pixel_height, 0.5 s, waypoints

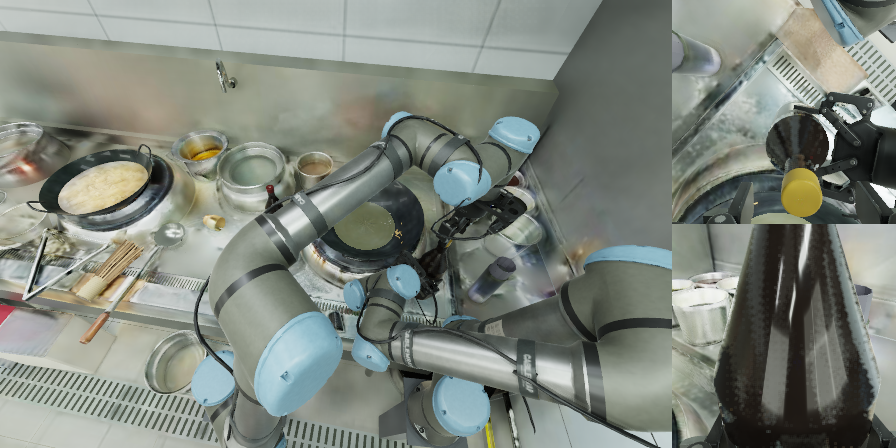R 315 751 433, 83 34 44, 47 0 -88, 78. L 314 569 427, 0 100 0, -80 0 -60, 69. Camera 1011, 2 77 63, 100 -2 0

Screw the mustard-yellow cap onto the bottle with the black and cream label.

R436265240500500500460 L405226422502443503518
